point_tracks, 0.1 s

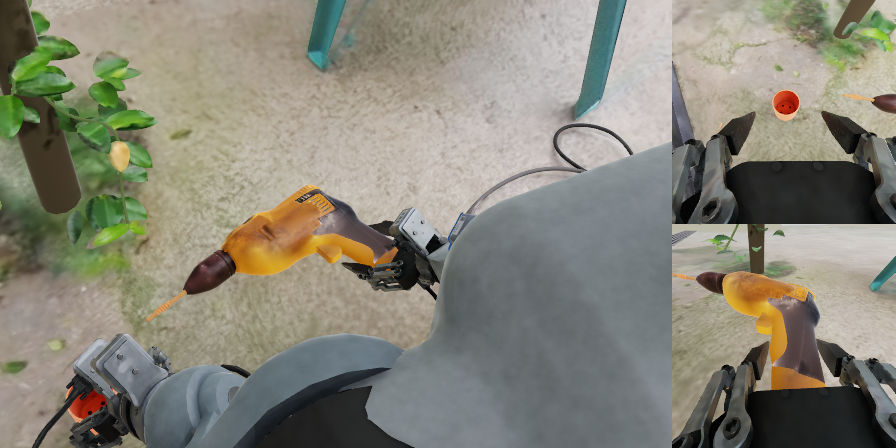R 33 32 1216, -72 -12 68, 51 -75 41, 67. L -271 200 1003, -52 10 85, 59 -68 44, 90. Camera 1084, 0 -55 -84
0: (426.5, 259.3, 1.134)
1: (343.4, 270.6, 1.197)
2: (374.4, 223.6, 1.234)
10: (137.6, 403.3, 0.901)
11: (136.6, 360.3, 1.027)
12: (70.4, 432.2, 0.979)

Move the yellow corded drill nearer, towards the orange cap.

0: (420.7, 254.7, 1.132)
1: (344.8, 253.4, 1.203)
2: (361.9, 228.1, 1.222)
10: (137.6, 403.3, 0.901)
11: (136.7, 360.2, 1.027)
12: (70.3, 432.3, 0.979)
